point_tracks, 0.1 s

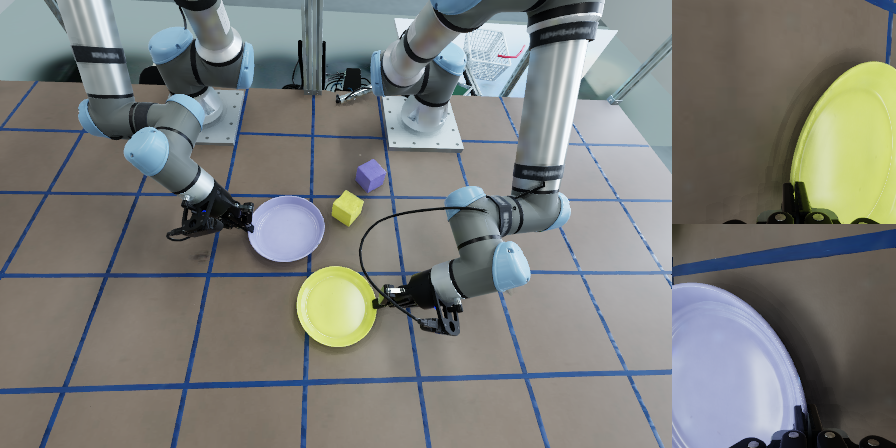R -224 11 765, 37 47 80, -93 20 30, 5. L 97 185 689, -67 39 64, -75 -32 -58, 4. Camera 708, 6 -50 -86
0: (216.9, 203.9, 0.668)
1: (253.0, 227.3, 0.761)
2: (245.0, 229.2, 0.768)
10: (422.0, 291.2, 0.612)
11: (374.5, 302.9, 0.682)
12: (381.4, 304.6, 0.696)

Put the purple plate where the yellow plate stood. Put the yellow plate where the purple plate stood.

0: (215.5, 200.5, 0.659)
1: (251.5, 224.8, 0.752)
2: (244.9, 226.4, 0.758)
10: (424.5, 288.3, 0.598)
11: (376.4, 300.6, 0.669)
12: (382.2, 302.1, 0.681)
